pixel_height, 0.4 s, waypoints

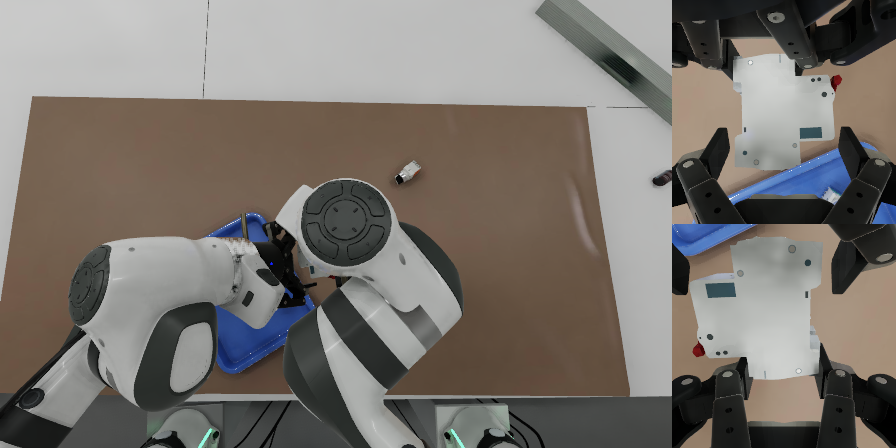R 16 552 36, 0 100 0, -14 0 99, 46. L -38 554 14, 53 85 8, 14 1 -99, 87. Camera 751, 2 99 15, 100 -2 0

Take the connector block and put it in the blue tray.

R338249199500500500460 L313259196499498500500
